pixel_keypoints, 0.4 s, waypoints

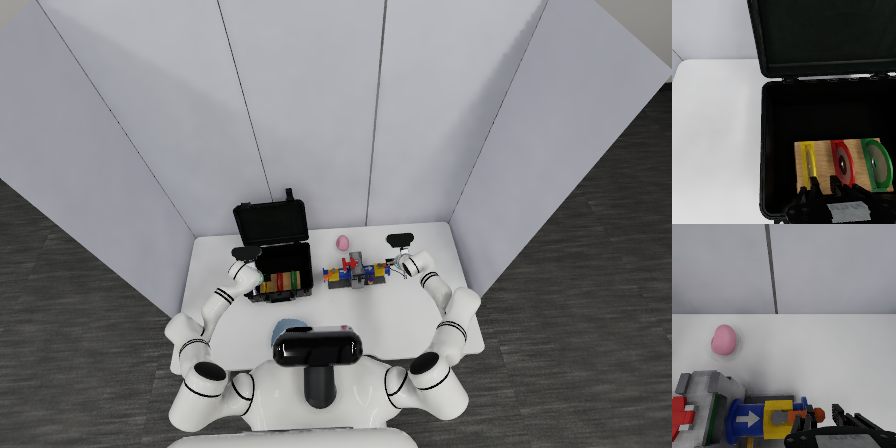R 233 147 1400, -4 7 100, 99 -9 5, 27. L -286 216 1340, -4 22 98, 99 -12 6, 19. Camera 1376, -2 -56 -83

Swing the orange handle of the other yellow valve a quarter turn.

R562558510552557509560556509 L420581500432583500419585500
